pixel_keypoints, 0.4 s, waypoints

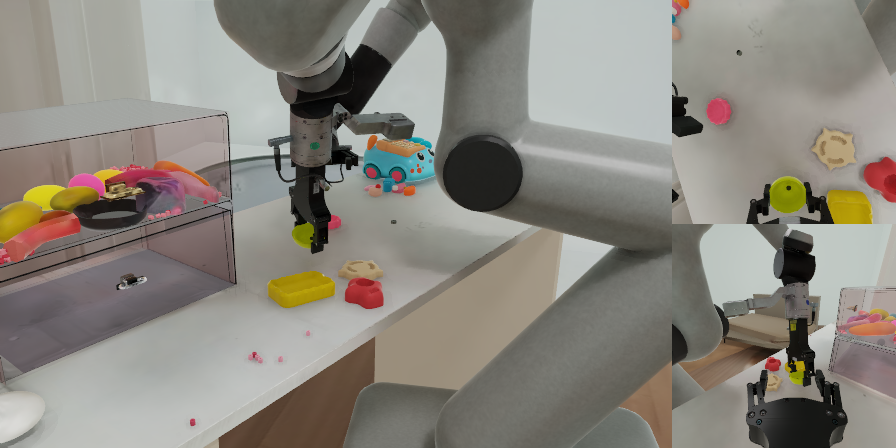R -18 -100 1026, 3 33 -94, -100 2 -3, 69. L -41 14 949, -4 79 61, 47 56 -68, 47. Camera 380, 0 -94 -33

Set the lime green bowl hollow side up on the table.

R488379505517402506461402506 L470411532478532509461509507
